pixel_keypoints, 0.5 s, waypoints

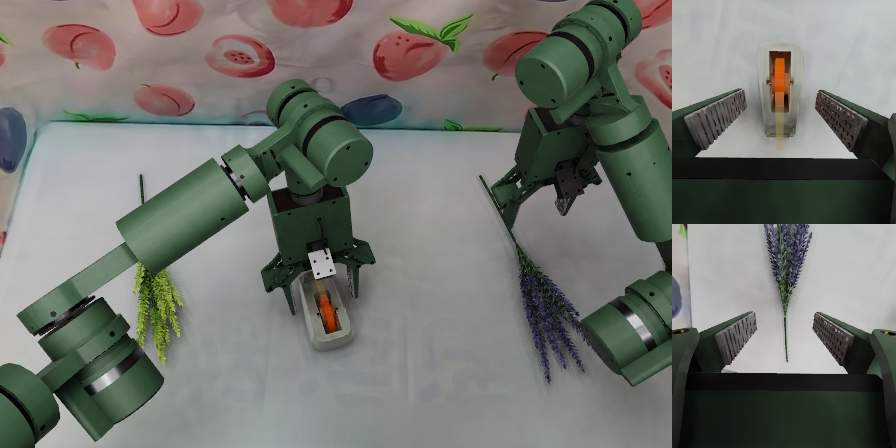R 277 -14 908, 6 51 86, -97 24 -8, 70. L -18 107 926, 7 67 74, -96 25 -13, 81. Camera 921, 0 -46 -89

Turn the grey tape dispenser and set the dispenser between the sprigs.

R717408499729473500666497499 L481505398447596419524565421
